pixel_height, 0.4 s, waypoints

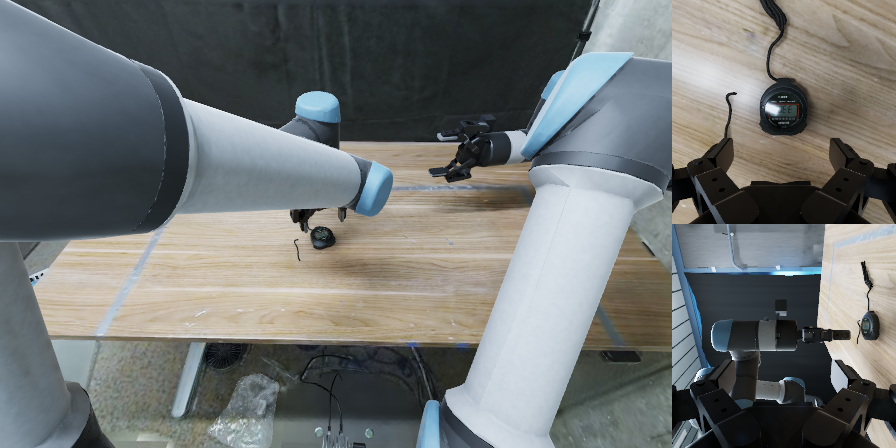R 221 405 595, -99 0 -17, 0 100 0, 85. L -34 541 518, -1 100 -1, 92 1 39, 85. Camera 621, 0 72 69, 100 1 0

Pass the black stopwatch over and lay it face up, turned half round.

R436156216500500500501 L323218098501500500501
